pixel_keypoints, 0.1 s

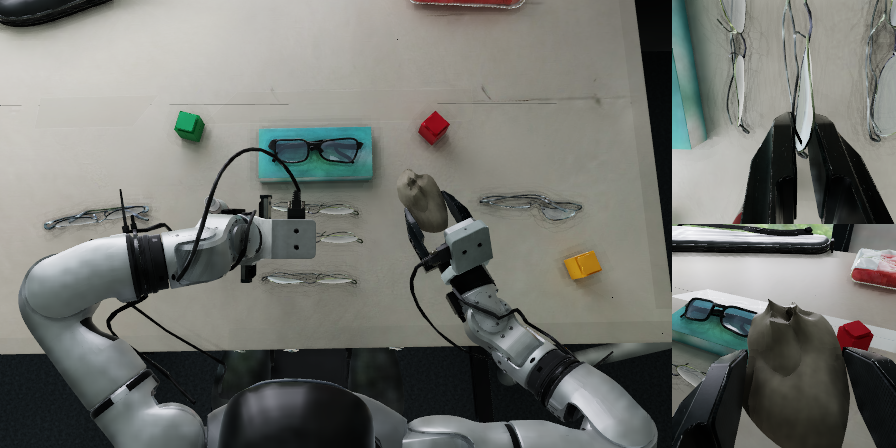R 124 -23 756, -42 -83 37, 90 -42 9, 52. L -82 20 803, 32 0 95, -1 100 0, 7. Camera 861, 1 -18 -98

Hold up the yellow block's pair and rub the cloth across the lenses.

R636590500573487501610462499 L412500472451503477449483477
